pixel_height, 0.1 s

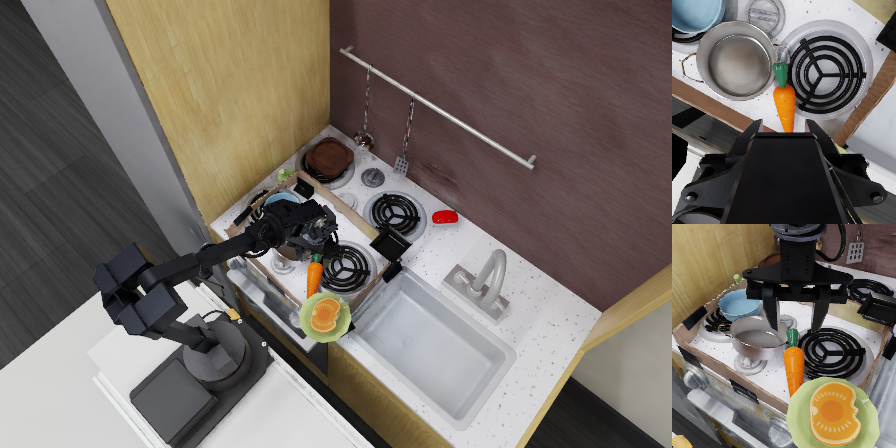R -33 764 386, -5 100 7, 97 7 -24, 37. Camera 946, 1 86 51, 100 -1 0

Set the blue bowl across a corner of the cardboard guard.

R308228181498497509485
